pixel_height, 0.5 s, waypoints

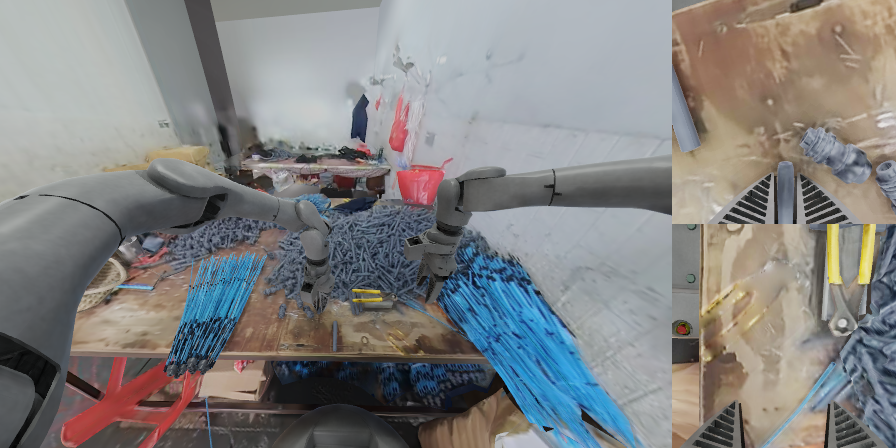R 288 501 411, 1 100 0, -3 0 100, 60. L -54 644 449, 0 100 0, -95 0 31, 13. Base. Camera 662, 0 52 85, 100 -1 0

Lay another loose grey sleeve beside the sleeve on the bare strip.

R424291161500500500502 L320305040499500500496 B500500500
